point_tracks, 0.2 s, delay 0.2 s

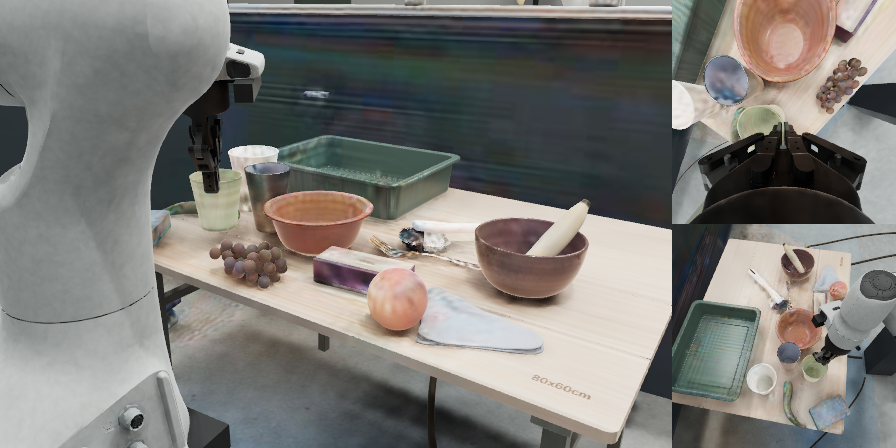R -185 -67 900, 0 88 48, -1 48 -88, 4. Camera 363, 0 -94 -35
0: (202.6, 100.4, 0.842)
1: (212.9, 175.9, 0.910)
2: (209.9, 182.5, 0.889)

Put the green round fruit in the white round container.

0: (194.9, 31.4, 0.813)
1: (205.6, 115.3, 0.879)
2: (202.8, 119.8, 0.861)
